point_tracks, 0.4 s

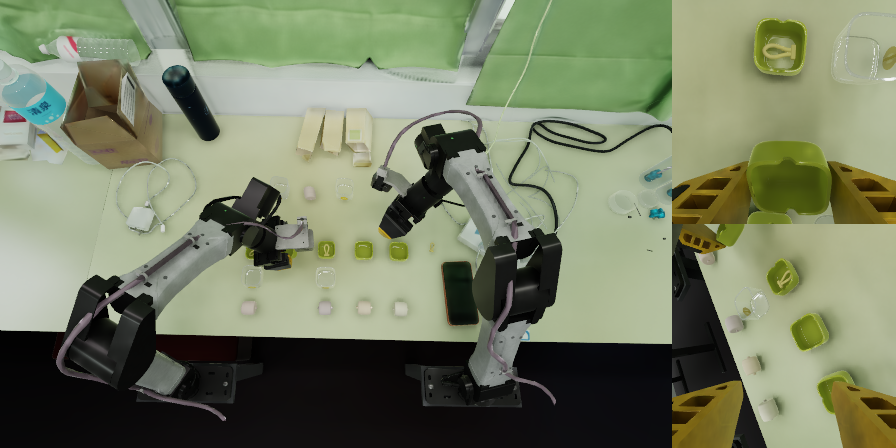R 114 0 808, -55 53 64, 43 -48 77, 55. L -114 59 864, 39 28 88, 9 94 -34, 43. Camera 903, -1 -32 -95
0: (428.1, 191.1, 0.731)
1: (383.0, 232.4, 0.779)
2: (394.3, 215.8, 0.837)
10: (257.3, 236.5, 0.759)
11: (287.6, 263.0, 0.853)
12: (286.4, 236.7, 0.875)

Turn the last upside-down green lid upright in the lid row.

0: (442.4, 199.7, 0.716)
1: (408.8, 242.0, 0.795)
2: (418.4, 217.5, 0.836)
10: (277.5, 231.0, 0.773)
11: (288.0, 256.0, 0.879)
12: (288.8, 236.0, 0.895)
